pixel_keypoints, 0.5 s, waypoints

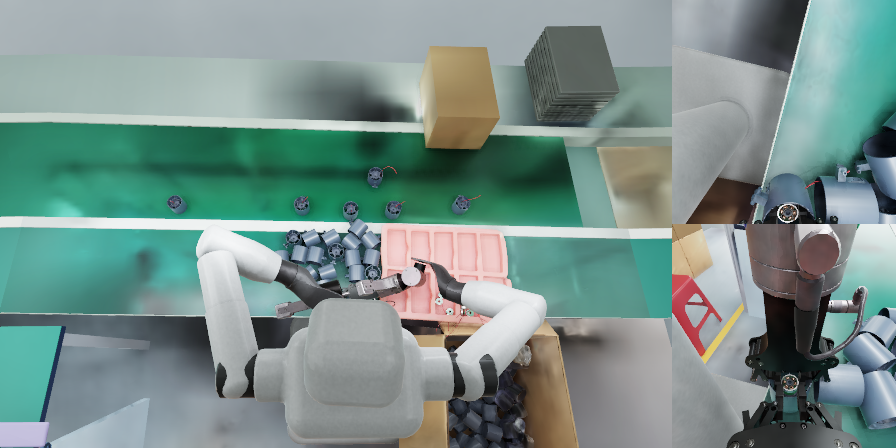R 16 255 1266, -87 37 33, -26 -91 32, 14. L -19 271 1286, 1 32 95, -26 -91 31, 22. Camera 1347, -1 -32 -95

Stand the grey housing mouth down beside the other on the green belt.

R554590484522627471515587490 L493611454493614456494624461
